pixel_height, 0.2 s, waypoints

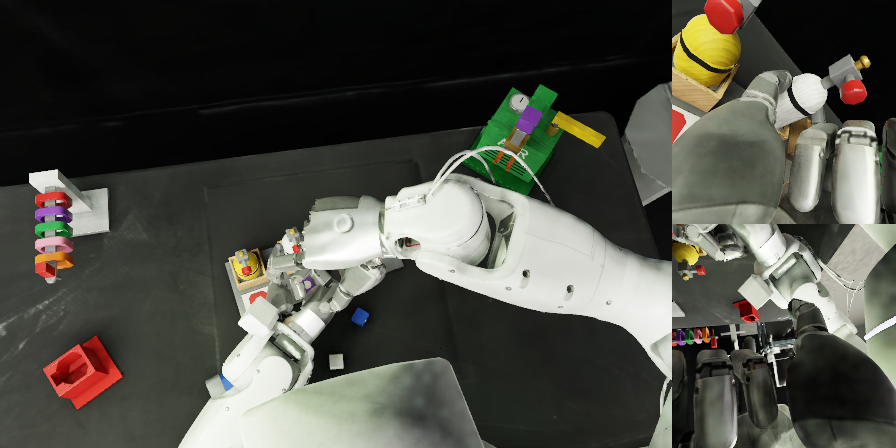R -39 775 185, -34 92 -20, 85 20 -49, 58, tips -60 -61 202, -56 -129 201, -27 -76 100, -7 -79 93, 14 -82 85. L -68 946 295, -32 0 95, 95 -2 32, 37, tips -48 72 196, -47 120 197, -26 77 98, -6 78 94, 16 80 88. Camera 1028, 0 94 33, 100 0 0

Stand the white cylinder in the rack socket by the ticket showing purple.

R306286252500500500503t500500500i500500500l500500500 L294245078500500500463t500500500
